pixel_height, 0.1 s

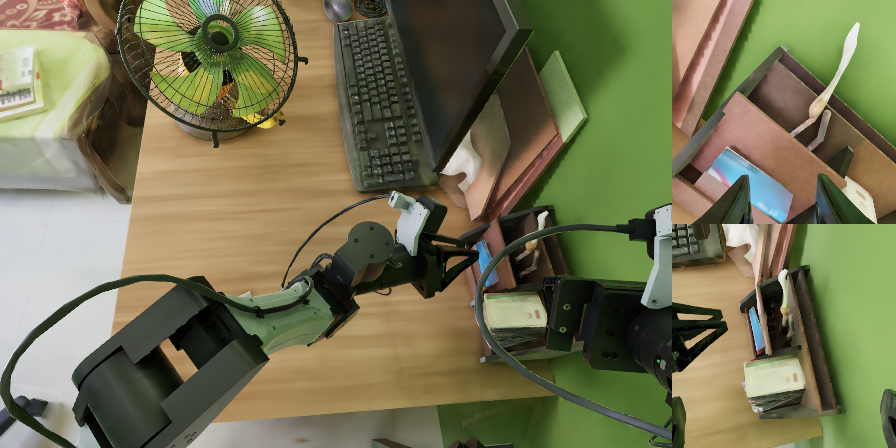R 271 375 110, 12 77 63, 99 -9 -9, 98. L 205 558 224, 96 12 27, 28 -62 -73, 33. Camera 675, 3 90 43, 100 -3 0

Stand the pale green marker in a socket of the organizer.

R606296298500507503501 L440245128477485503506
